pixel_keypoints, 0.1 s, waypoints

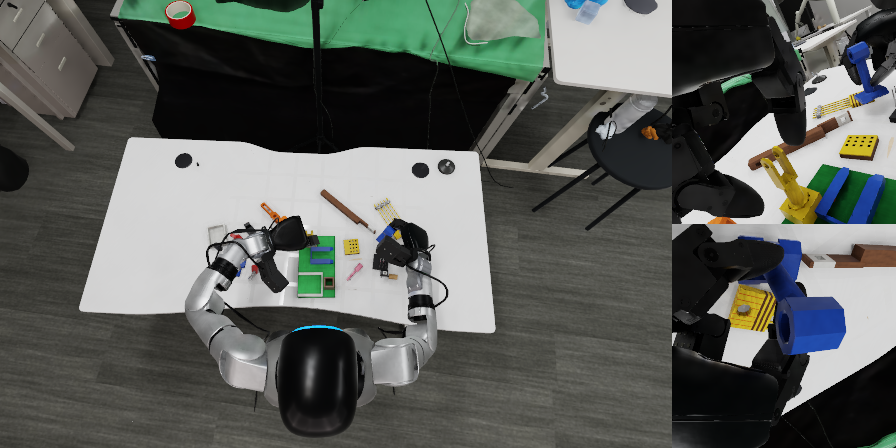R 149 41 1085, -58 9 81, 8 -98 17, 16, tips 5 75 131, 3 99 127, -42 45 65. L -98 56 1017, 10 5 99, -99 14 9, 44, tips 12 -58 128, 11 -110 133, -36 -43 60. Camera 1091, 0 -36 -93

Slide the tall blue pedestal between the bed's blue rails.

R582517500550526501551516499i500500500 L451519507449541499474529503t500499500i500502500
